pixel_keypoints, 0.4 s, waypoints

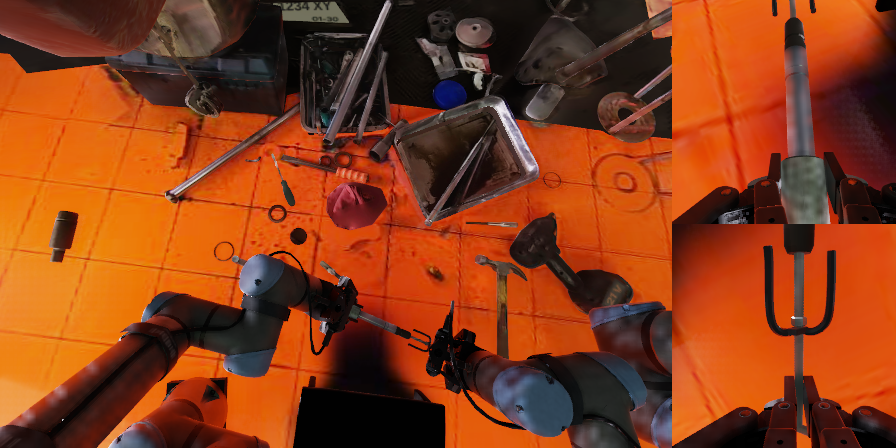R 265 307 651, 1 25 97, 39 -89 22, 7. L 48 221 684, 60 44 67, -40 89 -22, 31. Camera 755, 3 -23 -97

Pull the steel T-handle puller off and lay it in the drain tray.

R673737483641719487643706485 L489613500517637505521626495
